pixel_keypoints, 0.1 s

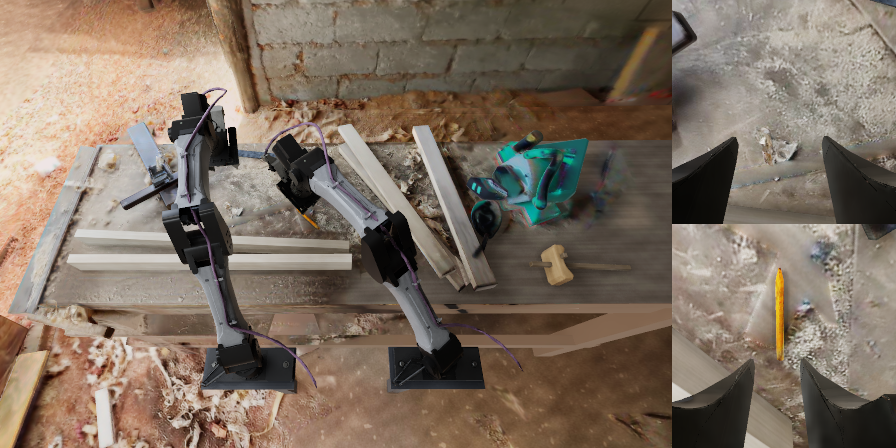R -84 -50 1003, -23 20 95, 70 -64 31, 34. L -315 -167 1017, -3 -2 100, 99 -11 3, 62. Camera 953, -1 -46 -89

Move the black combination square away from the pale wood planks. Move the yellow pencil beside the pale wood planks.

R478454482463480484477461484 L376402500
